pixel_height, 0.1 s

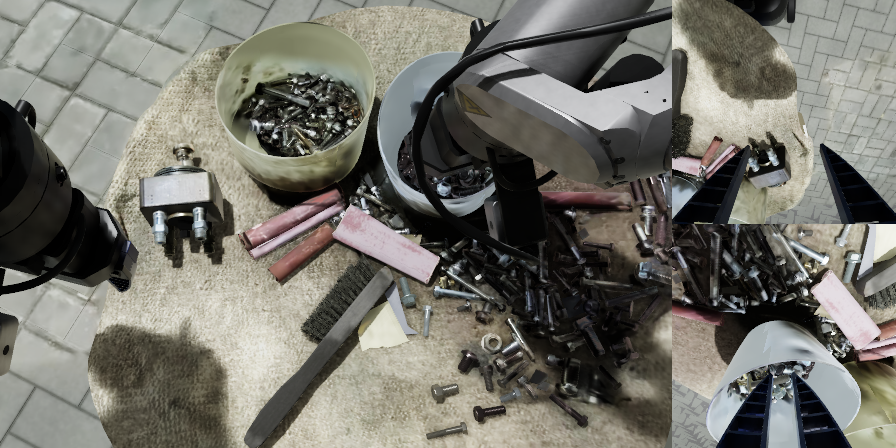R 119 675 321, -2 98 17, -96 2 -27, 18. L -217 623 192, 0 100 0, -98 0 21, 69. Camera 767, 0 94 35, 100 0 0

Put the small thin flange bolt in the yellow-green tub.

R460158093500500500499 L079270144500500500501
